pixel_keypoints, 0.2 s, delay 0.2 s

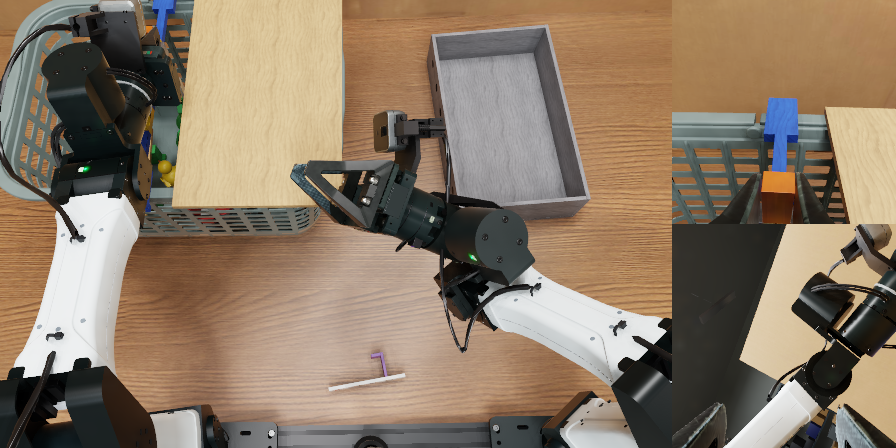R -25 -51 566, -88 -35 -31, -31 -5 95, 53. L -234 -232 709, 2 -81 58, 100 0 -4, 14. Camera 895, -4 -34 -94

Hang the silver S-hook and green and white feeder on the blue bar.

R576487500485421496464425504 L290322501339222501288223502
